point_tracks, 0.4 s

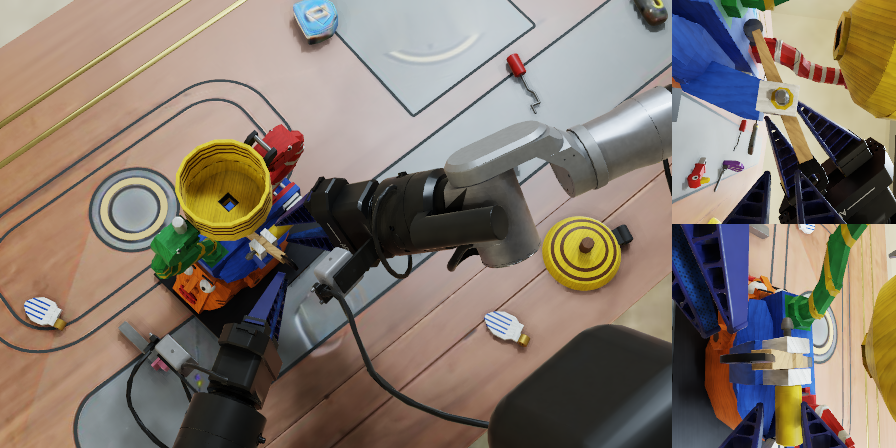R -59 8 1137, -79 17 58, -51 -71 -49, 25. L -67 70 1110, 27 -87 41, -11 -45 -89, 17. Camera 1201, 0 -34 -94
0: (367.2, 213.4, 1.066)
1: (296.9, 243.5, 1.147)
2: (277.3, 217.7, 1.126)
10: (248.1, 377.3, 1.061)
11: (276.7, 276.3, 1.093)
12: (282.0, 288.7, 1.126)

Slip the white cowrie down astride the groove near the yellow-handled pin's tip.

0: (391.7, 207.3, 1.046)
1: (317.7, 237.2, 1.126)
2: (299.2, 212.1, 1.106)
10: (248.2, 377.5, 1.061)
11: (276.8, 276.7, 1.094)
12: (282.0, 288.7, 1.126)
